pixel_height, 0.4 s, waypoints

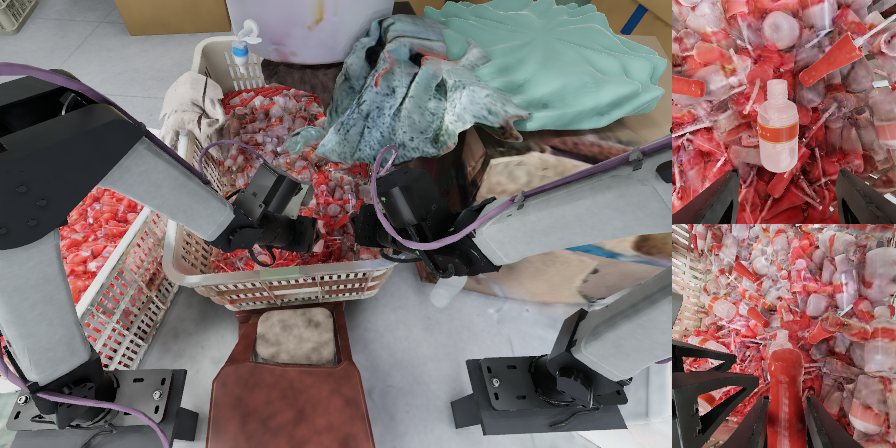R 60 506 355, -44 65 62, 89 42 19, 18. L -42 582 372, 43 79 43, 89 -29 -36, 49. Camera 912, 3 82 56, 100 -3 0

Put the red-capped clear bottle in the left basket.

R351213427504497510482 L306234329500500500501
